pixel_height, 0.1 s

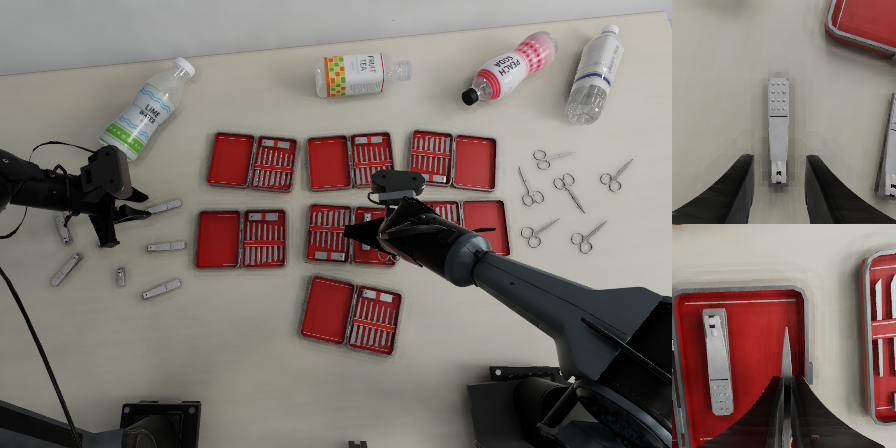R 92 663 142, 4 98 18, 100 -2 -9, 5. L -362 663 198, 40 91 9, 29 -3 -96, 28. Camera 702, -1 97 24, 100 1 0

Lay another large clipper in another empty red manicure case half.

R390234041502500501495 L138204041501504496501
